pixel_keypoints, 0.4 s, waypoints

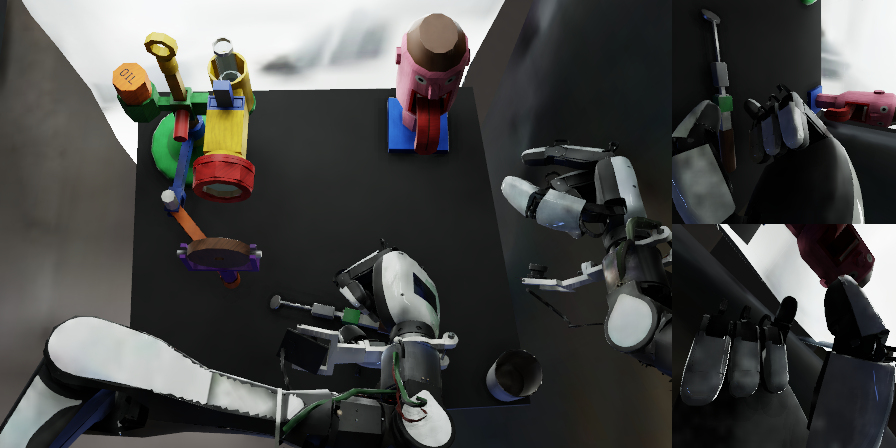R 220 -61 804, -75 -66 2, -55 60 -58, 35, tips 42 97 62, 44 36 68, 24 70 -1, 38 69 -17, 50 68 -32. L 23 109 839, -31 27 91, 25 -90 35, 31, tips 22 -96 76, 22 -37 78, 20 -72 15, 37 -71 4, 53 -69 -8. Camera 854, 0 -37 -93

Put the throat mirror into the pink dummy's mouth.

R761526501693405503674448498t500499500i500501500m500500500 L552611522521610518512663520t500500500i500499500
